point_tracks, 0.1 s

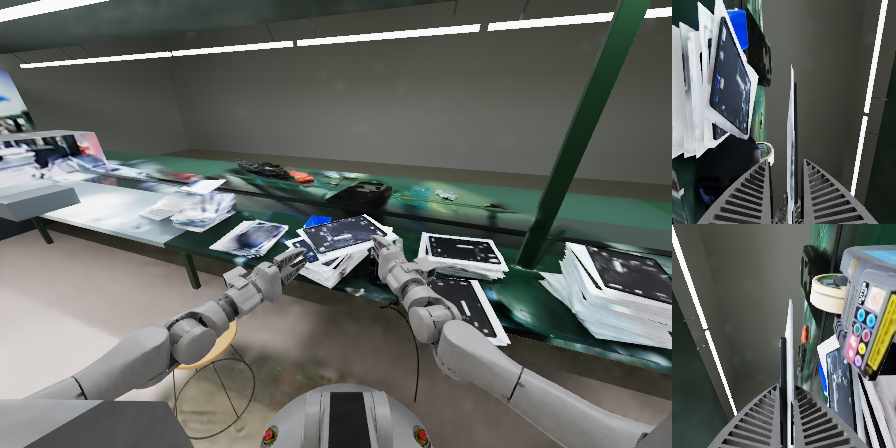R 122 51 789, -25 -44 87, 1 89 45, 8. L -99 96 726, 57 -37 73, 0 -89 -45, 28. Base. Camera 614, -1 -89 -45
0: (390.3, 261.2, 0.685)
1: (374.2, 236.2, 0.783)
2: (373.7, 243.8, 0.795)
10: (271.1, 278.1, 0.639)
11: (301.7, 249.5, 0.715)
12: (302.8, 263.1, 0.737)
base: (0.000, 0.000, 0.000)

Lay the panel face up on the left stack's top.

0: (387.5, 259.9, 0.696)
1: (371.9, 236.4, 0.795)
2: (371.5, 241.7, 0.804)
10: (271.1, 278.0, 0.639)
11: (301.6, 249.3, 0.715)
12: (302.7, 263.3, 0.737)
